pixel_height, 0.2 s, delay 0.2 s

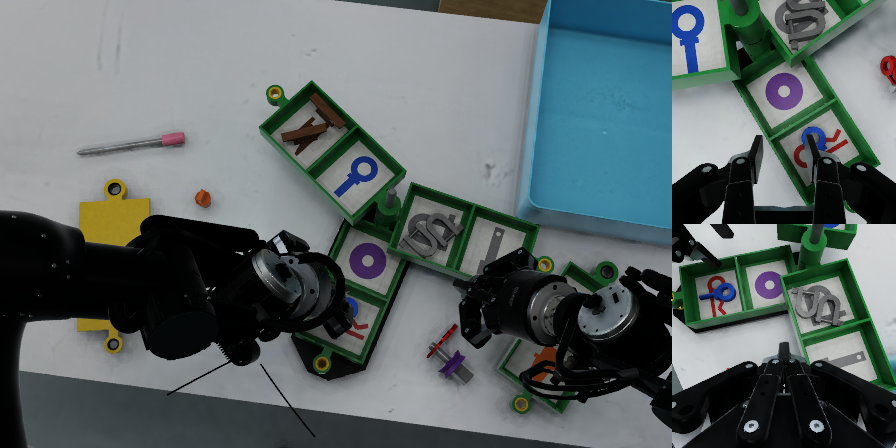R 156 909 158, -41 86 30, 59 0 81, 0. L -8 933 174, 28 93 23, 57 4 -82, 41. Camera 1019, 0 97 25, 100 0 0

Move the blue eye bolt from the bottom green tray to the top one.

R464288110 L339296079497499500501
